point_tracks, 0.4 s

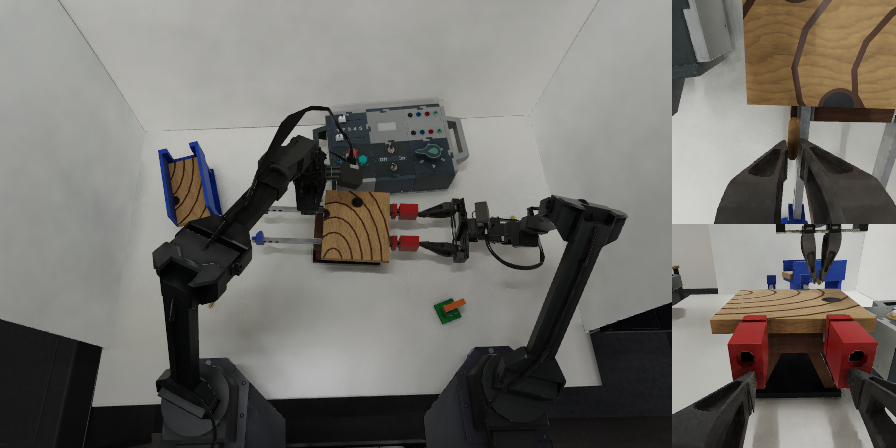R 203 12 996, -100 -3 3, 4 -92 38, 66. L -57 -59 986, 1 38 92, -6 92 -38, 6. Camera 1017, -1 -39 -92
0: (474.3, 230.8, 0.993)
1: (423.4, 246.4, 0.980)
2: (422.0, 212.4, 1.013)
10: (307.4, 173.0, 0.875)
11: (310.9, 203.5, 0.981)
12: (311.8, 193.4, 0.991)

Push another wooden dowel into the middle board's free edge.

0: (474.2, 230.8, 0.993)
1: (423.3, 246.6, 0.980)
2: (421.9, 212.2, 1.013)
10: (309.8, 175.4, 0.890)
11: (312.7, 204.6, 0.997)
12: (313.4, 197.0, 1.005)
